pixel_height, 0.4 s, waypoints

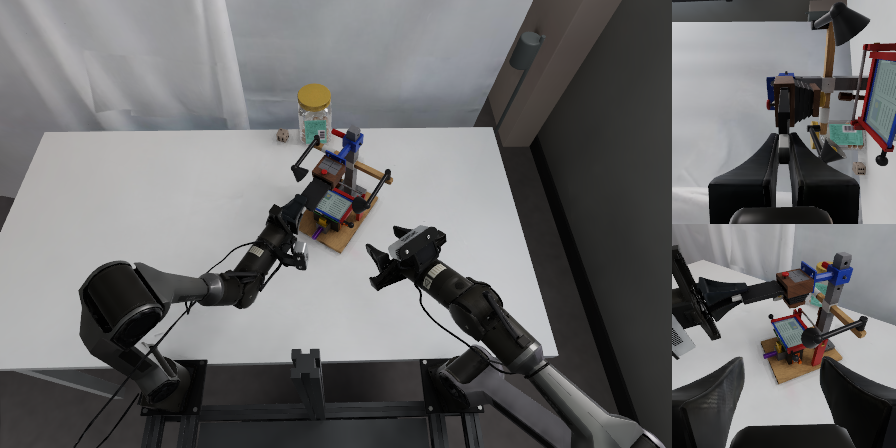R 100 687 360, -53 42 73, 81 0 59, 59. L -68 729 470, 51 -6 86, 2 100 5, 7. Camera 951, 1 87 50, 100 -1 0

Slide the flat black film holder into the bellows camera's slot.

R384241265500500500501 L299203221499499500493
